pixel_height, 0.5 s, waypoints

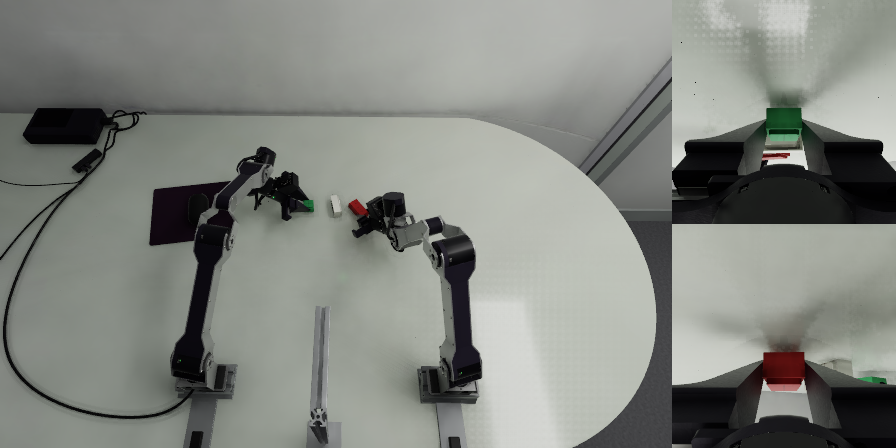R 94 1008 648, -45 61 65, -82 1 -58, 31. L -79 1003 678, 71 70 5, -8 1 100, 31. Camera 1029, 1 85 52, 100 -1 0

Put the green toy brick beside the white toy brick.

R363216011500502501523 L306206016501500500523
